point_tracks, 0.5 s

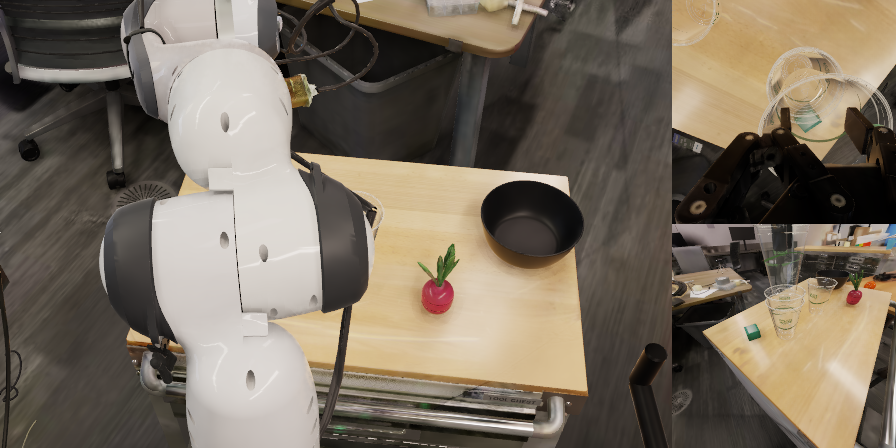R -138 -115 1189, 0 66 75, -93 27 -24, 51. Camera 1033, 0 -66 -75
0: (238.7, 86.8, 1.098)
1: (267.8, 143.3, 1.197)
2: (223.3, 154.5, 1.180)

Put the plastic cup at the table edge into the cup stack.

0: (243.0, 133.4, 1.161)
1: (270.9, 183.3, 1.259)
2: (228.7, 194.7, 1.243)
